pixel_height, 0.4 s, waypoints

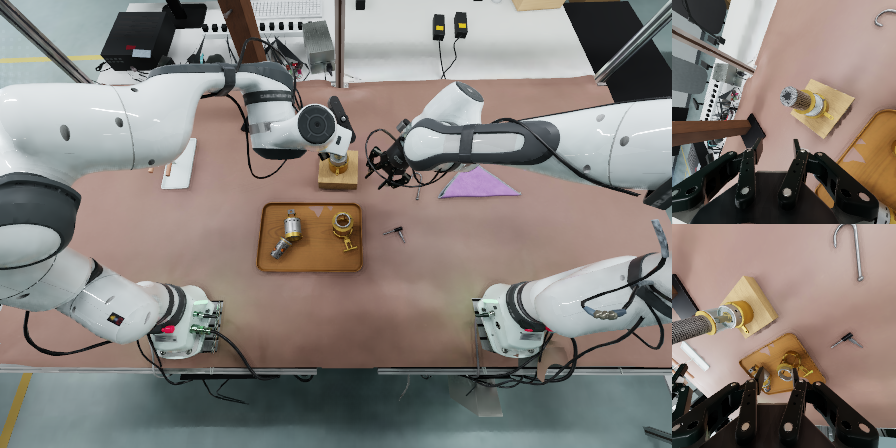R 111 725 413, -44 89 -9, 77 32 -56, 47. L -78 683 538, -11 83 54, 45 53 -72, 52. Camera 935, -1 94 35, 100 1 0

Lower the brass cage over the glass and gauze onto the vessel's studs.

R355201180474543498519 L302145245481469462501
